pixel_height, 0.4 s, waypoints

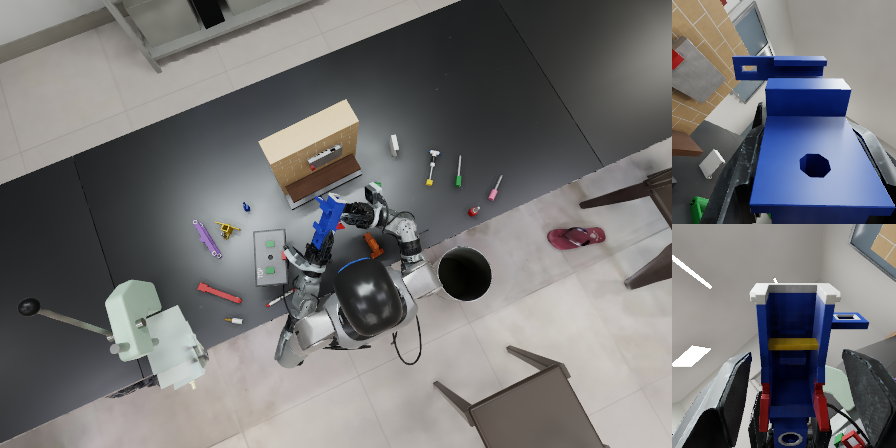R -1 966 246, -82 -57 -2, -46 64 62, 57. L -31 982 203, 32 -52 79, 46 -64 -61, 41. Camera 1189, -1 98 22, 100 1 0

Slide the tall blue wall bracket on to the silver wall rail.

R334212231500499501473 L327230206500500500488
